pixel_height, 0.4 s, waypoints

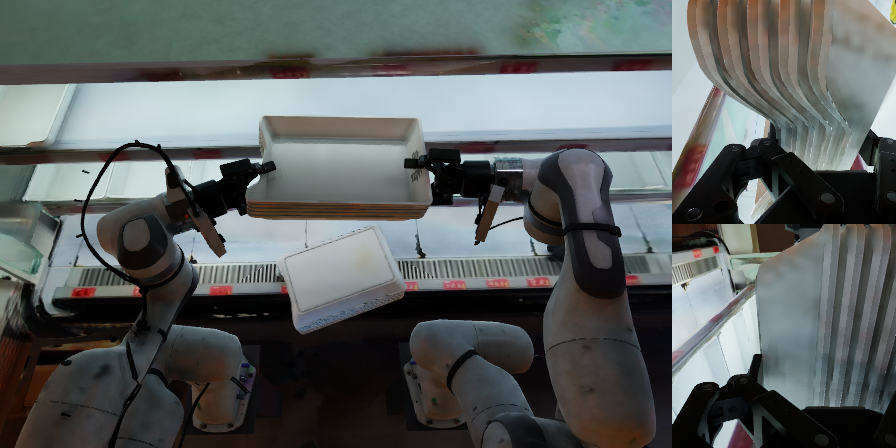R 134 643 451, -98 14 11, -13 -99 10, 86. L -134 652 463, 91 1 41, 3 100 -8, 66. Camera 1181, -1 88 47, 100 1 0

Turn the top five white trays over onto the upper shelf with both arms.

R395135567508499505490 L273133552511498496479
